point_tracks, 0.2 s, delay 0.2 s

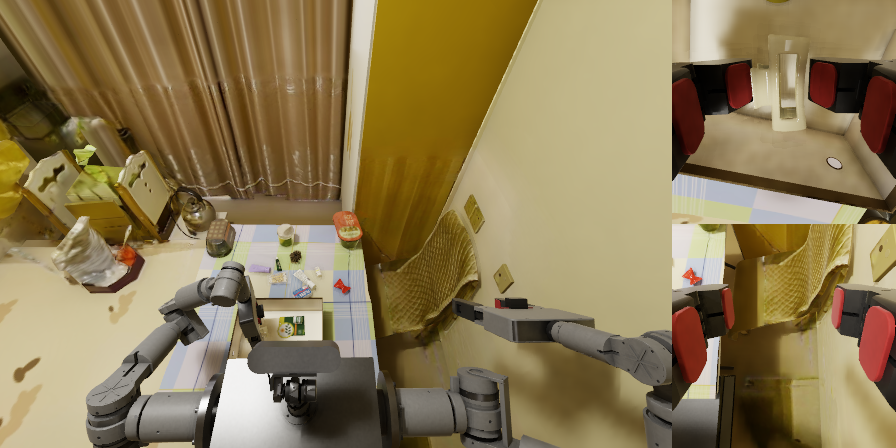R 416 237 864, -5 10 99, 100 1 5, 106. L -305 428 1161, -4 67 74, 24 72 -65, 32. Camera 1695, 3 -66 -75
0: (503.9, 313.7, 0.745)
1: (457.6, 305.4, 0.861)
2: (499.9, 305.4, 0.867)
10: (252.9, 320.0, 1.073)
11: (258.5, 339.8, 1.145)
12: (257.6, 327.0, 1.178)

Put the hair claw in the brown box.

0: (504.7, 313.4, 0.744)
1: (458.3, 305.2, 0.861)
2: (500.6, 305.2, 0.866)
10: (253.9, 322.6, 1.095)
11: (259.6, 340.4, 1.171)
12: (258.9, 330.0, 1.199)
